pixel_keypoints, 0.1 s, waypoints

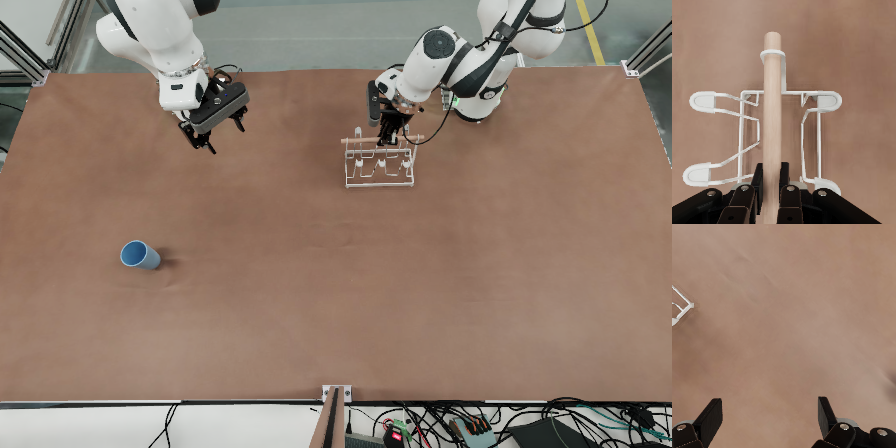R -255 -196 786, 10 45 89, -71 66 -25, 82. L 136 -253 1011, -23 34 91, -2 -94 34, 16. Camera 1057, -2 -35 -94

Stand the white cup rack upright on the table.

R408306556439343547418382548 L559345519544377513544386519
